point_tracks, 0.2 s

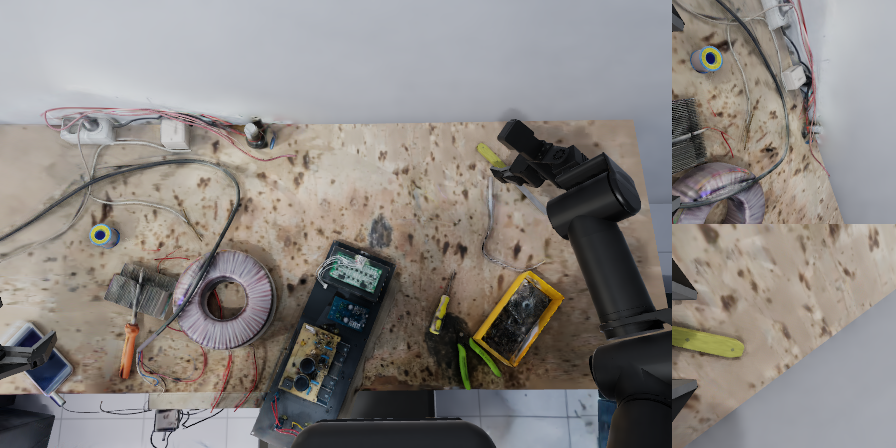R 373 -144 1011, -25 -24 94, 55 -83 -6, 59. L -496 144 757, 40 -54 74, 87 49 -12, 107. Camera 1026, 0 -24 -97
0: (541.7, 165.0, 0.899)
1: (494.9, 173.6, 1.014)
2: (515.6, 143.4, 1.009)
10: (-38.2, 367.9, 0.669)
11: (65.5, 331.3, 0.749)
12: (5.0, 292.3, 0.764)

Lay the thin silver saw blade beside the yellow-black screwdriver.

0: (544.8, 166.2, 0.915)
1: (495.2, 171.5, 1.027)
2: (520.6, 146.5, 1.028)
